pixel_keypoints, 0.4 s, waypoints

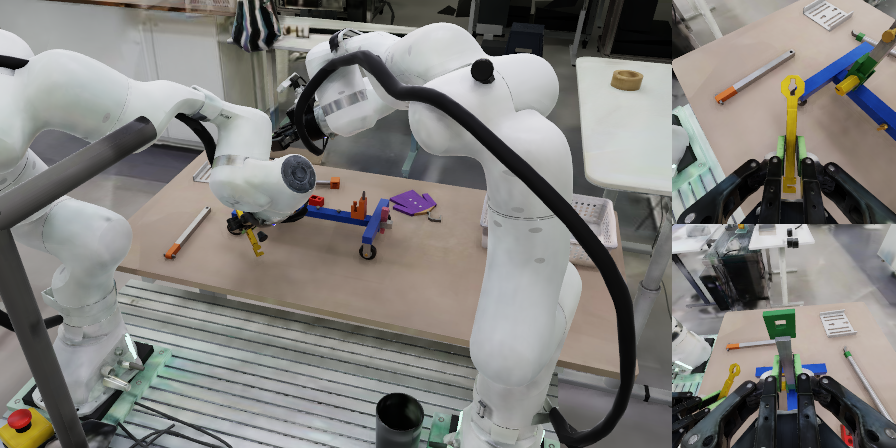R -163 -184 1377, -83 26 50, 30 -53 79, 14. L -196 3 1326, -39 25 88, 83 -31 46, 12. Camera 829, 0 -83 -55

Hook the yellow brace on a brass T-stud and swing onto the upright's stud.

R472354500428384504432378496 L431481500421497500412499504
